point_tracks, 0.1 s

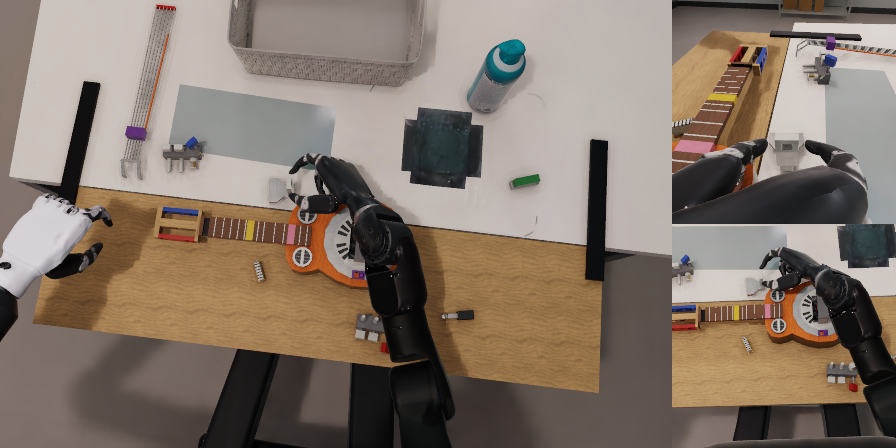R -74 -67 1007, -87 11 48, -1 -98 21, 34, tips -16 92 168, -16 149 178, -33 104 137, -39 104 115, -53 104 115. L -348 19 876, 51 20 84, 47 -88 -8, 31, tips 42 106 148, 42 164 146, 50 116 106, 63 116 91, 86 113 82. Camera 1038, 0 -20 -98
0: (355.3, 174.4, 0.950)
1: (292.7, 200.2, 1.001)
2: (293.0, 169.5, 1.012)
3: (-0.016, 0.092, 0.168)
4: (-0.016, 0.149, 0.178)
5: (-0.033, 0.104, 0.137)
6: (-0.039, 0.104, 0.115)
7: (-0.053, 0.104, 0.115)
10: (25.2, 220.8, 0.776)
11: (109.4, 221.8, 0.874)
12: (94.2, 252.3, 0.878)
13: (0.042, 0.106, 0.148)
14: (0.042, 0.164, 0.146)
15: (0.050, 0.116, 0.106)
16: (0.063, 0.116, 0.091)
17: (0.086, 0.113, 0.082)

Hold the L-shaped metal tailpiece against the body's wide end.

0: (351.2, 174.6, 0.951)
1: (289.2, 201.8, 1.003)
2: (289.6, 167.9, 1.015)
3: (-0.016, 0.093, 0.168)
10: (25.2, 221.0, 0.776)
11: (110.0, 220.8, 0.874)
12: (93.7, 253.6, 0.879)
13: (0.042, 0.107, 0.148)
14: (0.041, 0.163, 0.146)
